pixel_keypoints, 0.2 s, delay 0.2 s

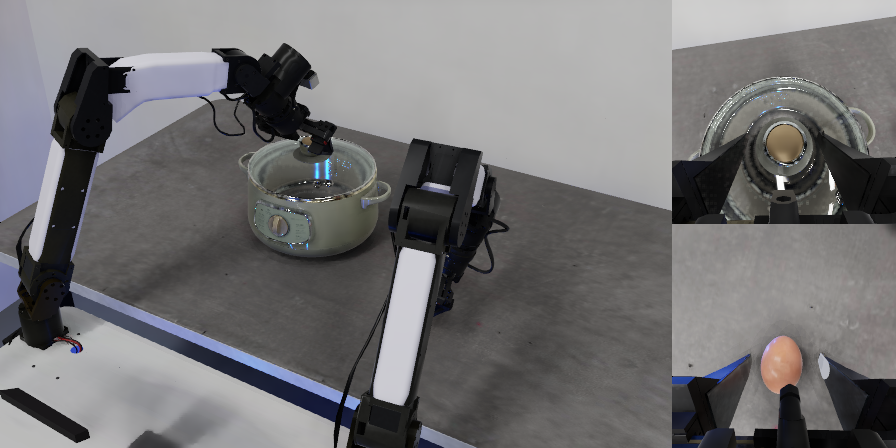R 153 131 1303, -31 75 58, 28 -51 81, 76. L -45 -145 1423, 42 38 82, 75 36 -55, 80. Camera 842, 0 -84 -55

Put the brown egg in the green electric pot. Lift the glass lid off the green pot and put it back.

R620538500587637508596599493 L444332500491391505460372496
